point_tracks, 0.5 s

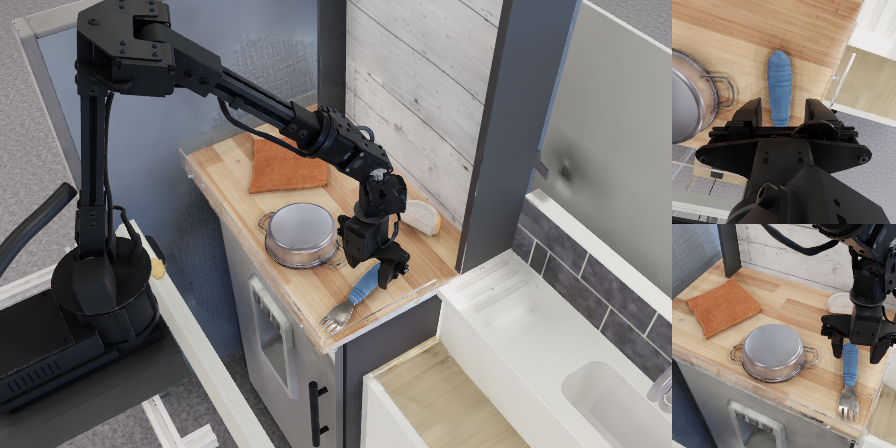R 44 50 848, 2 68 74, 76 47 -45, 42. Camera 700, -1 -68 -73
0: (374.5, 195.0, 0.760)
1: (352.9, 253.7, 0.862)
2: (393.4, 279.3, 0.834)

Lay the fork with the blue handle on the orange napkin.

0: (372.2, 199.8, 0.766)
1: (350.1, 257.6, 0.868)
2: (390.1, 283.7, 0.840)
